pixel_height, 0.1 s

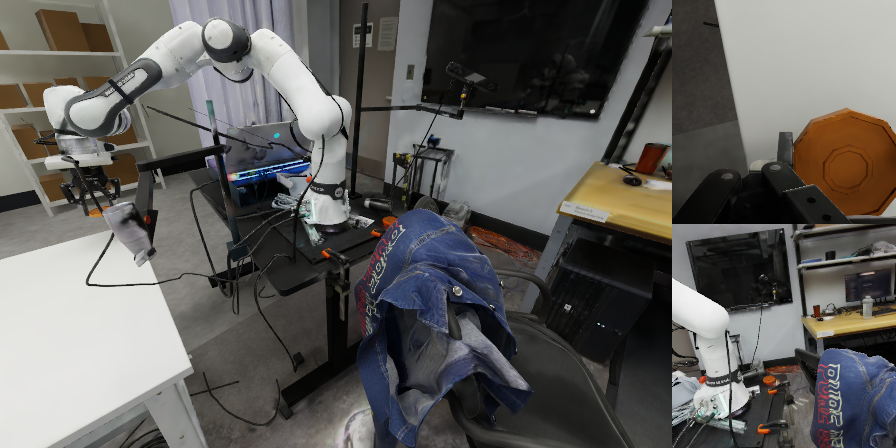R -727 394 783, 3 99 -16, -86 -6 -51, 60. Camera 529, 0 49 87, 100 0 0

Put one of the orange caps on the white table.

R103214124501500500460
